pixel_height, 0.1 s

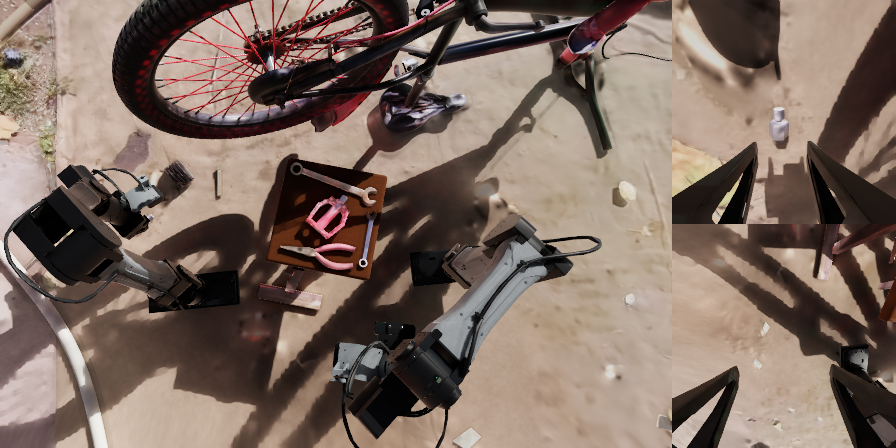R 88 815 -123, -9 99 -13, 9 14 99, 97. L -504 1102 192, 0 100 -1, 70 -1 -71, 52. Camera 1158, 0 99 16, 100 0 0

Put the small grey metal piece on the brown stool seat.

R388369349499504503501 L137221054499501500499
